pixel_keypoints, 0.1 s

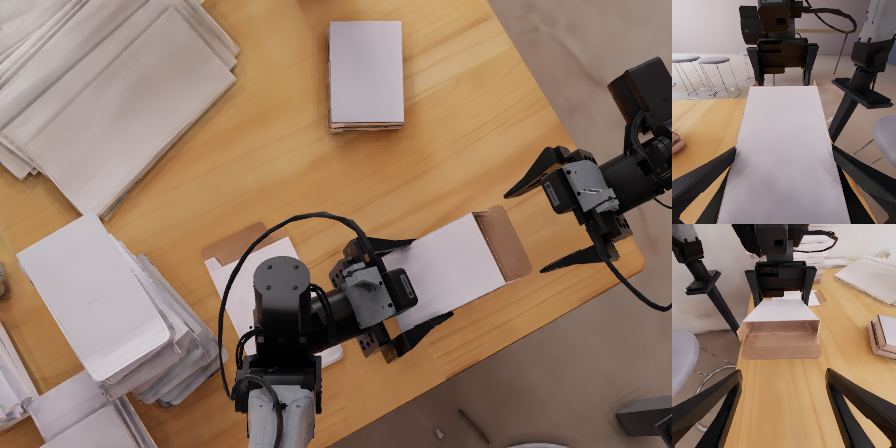R 218 6 1193, -80 45 38, -40 -89 21, 89. L 96 63 1196, 89 -34 31, 41 89 -20, 86. Camera 1264, 0 -20 -98

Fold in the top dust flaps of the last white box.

R782457511708599506665477508 L490644500606647500568524500
